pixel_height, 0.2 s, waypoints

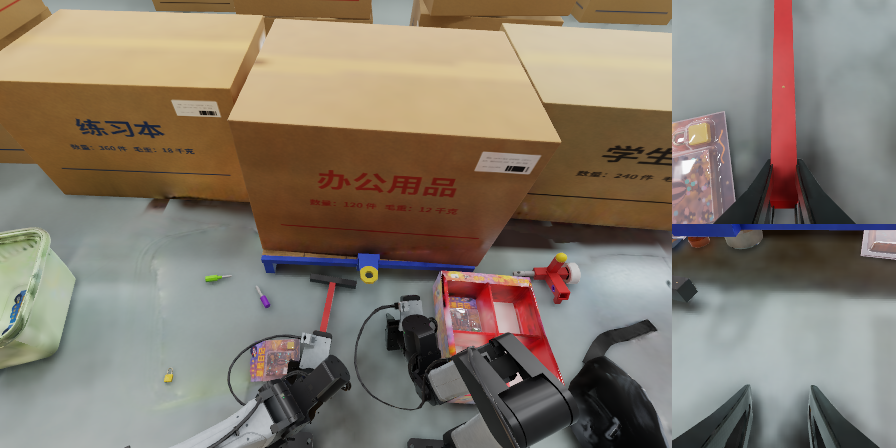R 167 844 355, -14 56 82, 99 6 13, 41. L -38 823 236, 11 74 66, 98 1 -17, 16. Camera 863, 1 79 62, 100 -1 0

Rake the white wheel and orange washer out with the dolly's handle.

R396317019500500500499 L322349053506503496484
